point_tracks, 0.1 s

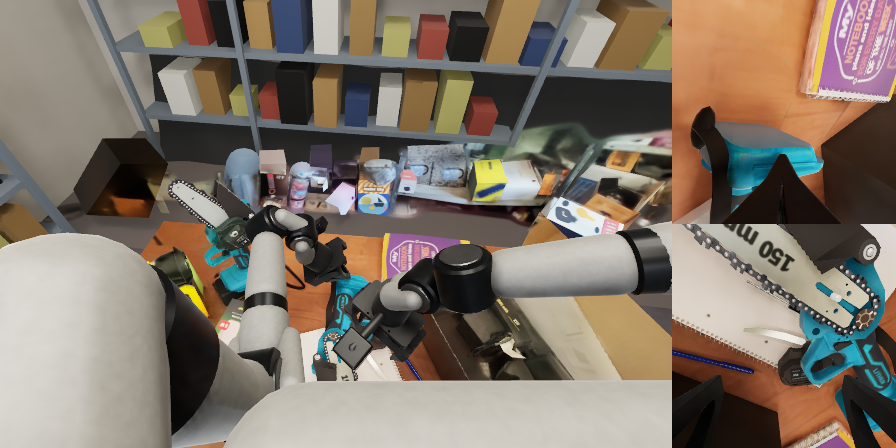R 69 196 572, -14 71 69, -73 -55 41, 75. L 25 114 748, 60 45 66, 78 -48 -39, 0. Base. Camera 702, 0 -70 -72
0: (394.6, 299.8, 0.489)
1: (398.4, 357.7, 0.553)
2: (355.5, 319.5, 0.592)
10: (312.3, 253.8, 0.669)
11: (350.5, 272.5, 0.744)
12: (343.4, 276.2, 0.752)
base: (0.000, 0.000, 0.000)

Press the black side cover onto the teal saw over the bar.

0: (400.1, 298.0, 0.493)
1: (398.4, 357.9, 0.554)
2: (360.7, 315.3, 0.598)
10: (312.4, 256.6, 0.669)
11: (349.9, 275.8, 0.745)
12: (342.7, 279.6, 0.752)
